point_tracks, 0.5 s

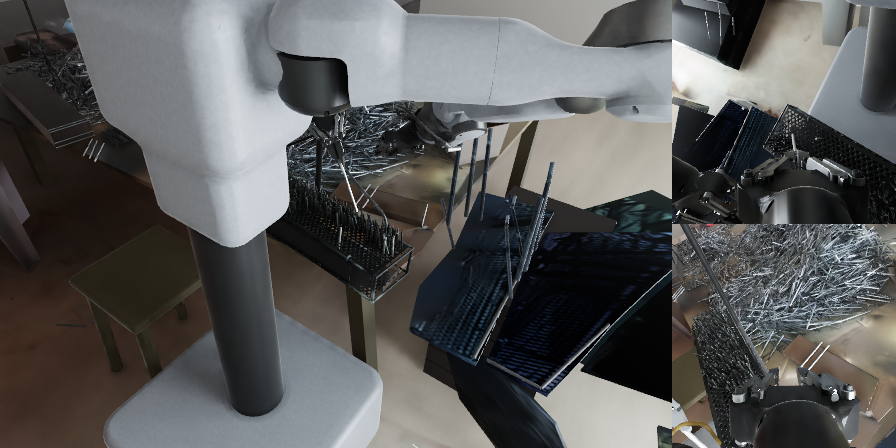R 98 -154 1092, -41 18 90, 91 -2 42, 22. L 13 -117 998, 31 90 31, -92 21 32, 3. Camera 1324, 0 -78 -63
0: (409.6, 136.1, 0.985)
1: (371.9, 154.0, 1.084)
2: (388.6, 154.8, 1.101)
10: (323.4, 108.7, 0.960)
11: (337.2, 167.7, 1.002)
12: (347.9, 164.9, 0.994)

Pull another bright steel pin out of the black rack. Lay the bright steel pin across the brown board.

0: (411.4, 155.1, 0.944)
1: (367.1, 167.5, 1.036)
2: (382.8, 165.1, 1.058)
10: (313.3, 108.0, 0.968)
11: (334.8, 165.5, 0.997)
12: (343.6, 161.7, 0.989)
